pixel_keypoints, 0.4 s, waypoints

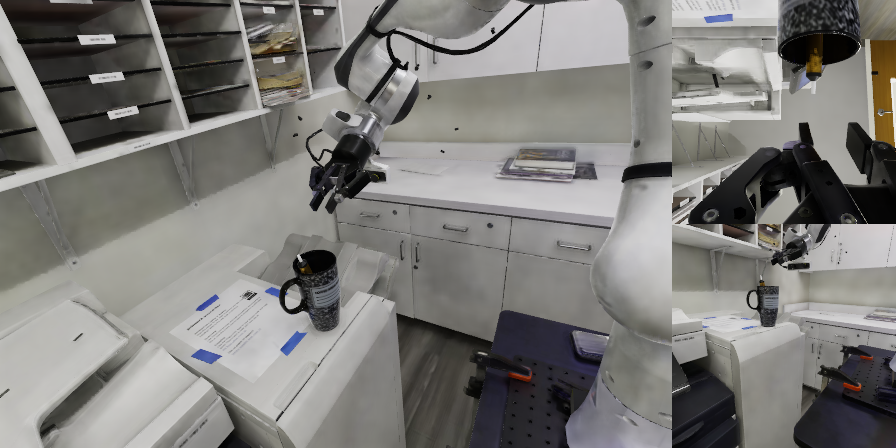R -26 -37 653, -42 80 -42, 83 15 -53, 33. Camera 510, -13 -88 -45

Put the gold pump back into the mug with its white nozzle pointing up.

R513405496476469499500474494
